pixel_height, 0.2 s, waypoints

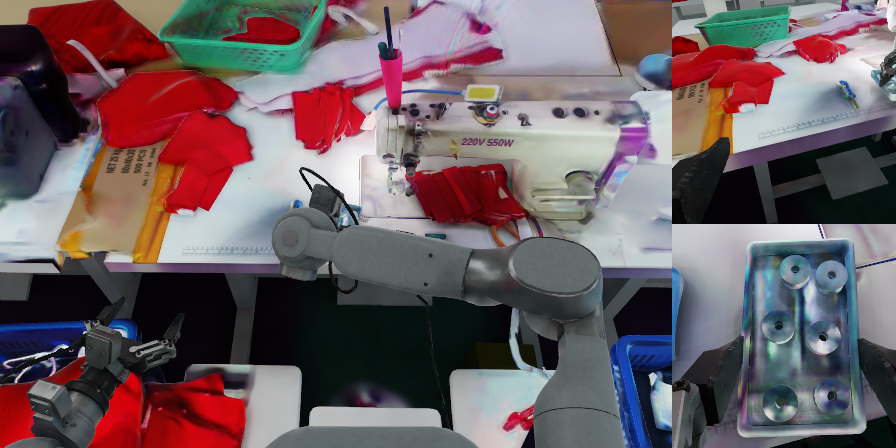R -18 960 631, 16 83 54, 96 0 -28, 71. L -309 835 411, 28 28 92, 96 -2 -29, 100. Camera 990, -2 83 56, 100 2 0

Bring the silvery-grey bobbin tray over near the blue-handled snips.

R335233023500500500483
